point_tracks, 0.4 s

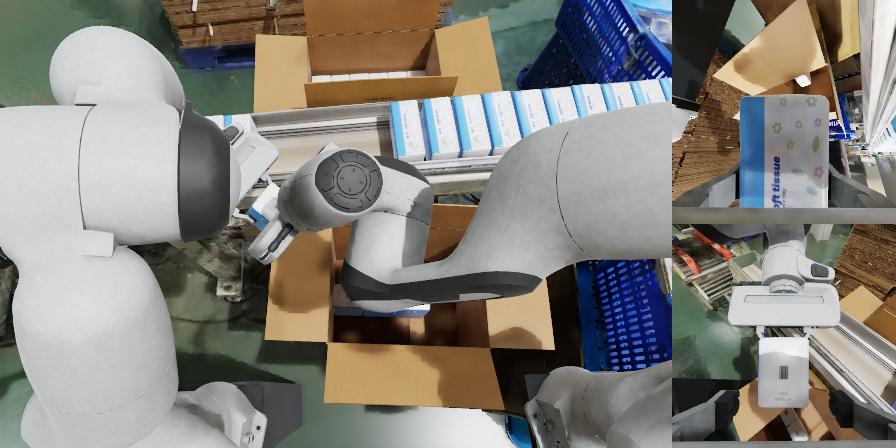R -76 -22 734, -32 8 94, 58 -77 27, 76. L -138 -35 830, 76 64 13, 59 -76 27, 49. Camera 906, -3 -35 -94
0: (309.4, 201.1, 0.621)
1: (271.8, 233.3, 0.721)
2: (307.4, 189.0, 0.747)
10: (210.9, 163.3, 0.815)
11: (273.8, 191.7, 0.839)
12: (250.4, 219.4, 0.821)

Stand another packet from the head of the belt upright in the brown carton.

0: (305.5, 205.3, 0.651)
1: (269.5, 235.8, 0.751)
2: (304.3, 192.6, 0.777)
10: (210.8, 163.2, 0.814)
11: (273.0, 192.4, 0.838)
12: (251.0, 218.4, 0.821)
